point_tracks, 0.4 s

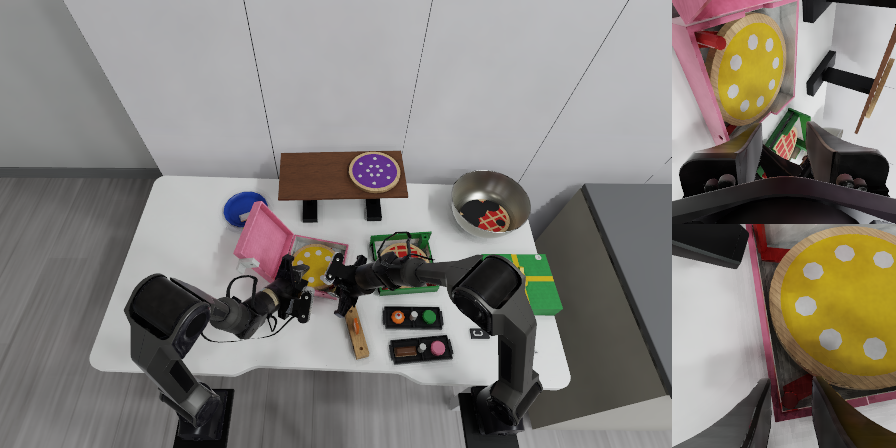R -5 164 1007, -57 24 79, 38 -77 51, 22. L -79 126 963, 49 -31 81, 12 -90 -41, 35. Camera 982, 0 -55 -84
0: (363.4, 282.5, 0.913)
1: (330.9, 295.4, 0.996)
2: (337.1, 281.2, 1.018)
10: (273.1, 298.2, 0.865)
11: (304.8, 266.0, 0.951)
12: (302.7, 285.1, 0.974)

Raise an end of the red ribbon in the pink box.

0: (363.2, 282.3, 0.913)
1: (332.2, 292.0, 1.001)
2: (335.5, 284.4, 1.013)
10: (273.0, 298.2, 0.865)
11: (304.8, 265.9, 0.951)
12: (302.7, 285.2, 0.974)
